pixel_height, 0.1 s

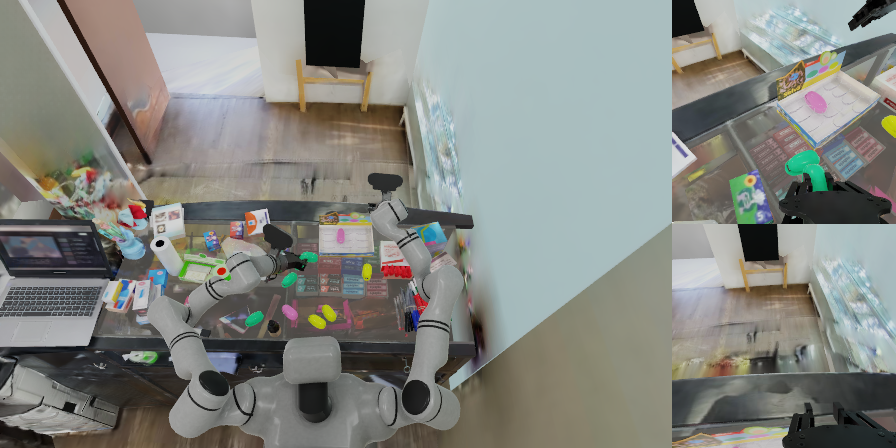R 177 1017 780, 5 77 64, 100 0 -7, 29. L -85 1082 610, 37 77 53, 82 -1 -57, 21. Camera 1156, 2 82 57, 100 -3 0

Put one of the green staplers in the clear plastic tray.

R381207138500501500501 L310253076501489501489
